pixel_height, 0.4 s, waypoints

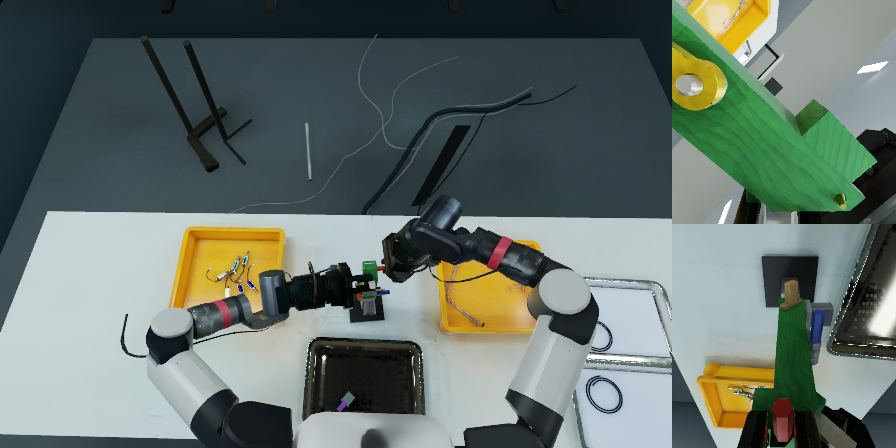R 113 994 380, -33 94 -2, 7 0 -100, 13. L 70 1011 344, 98 11 19, -5 -71 70, 15. Camera 1309, -2 89 45, 100 2 0

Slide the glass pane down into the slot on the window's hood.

R390265326500500500514 L365283303500500500514
